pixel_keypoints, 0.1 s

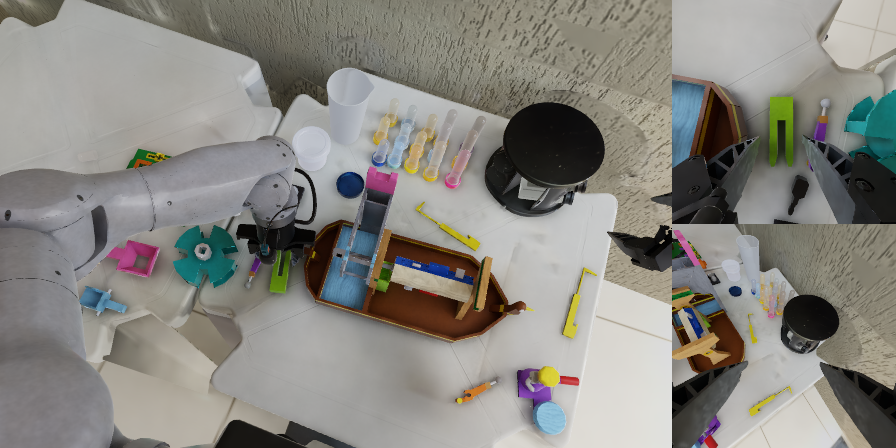R 430 -9 665, -24 -21 95, 81 -59 7, 82. L -109 70 914, -1 61 79, -100 -8 5, 49. Camera 897, 0 -39 -92

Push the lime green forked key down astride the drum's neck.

R872520500770524500826459500 L440503508430555507461560508
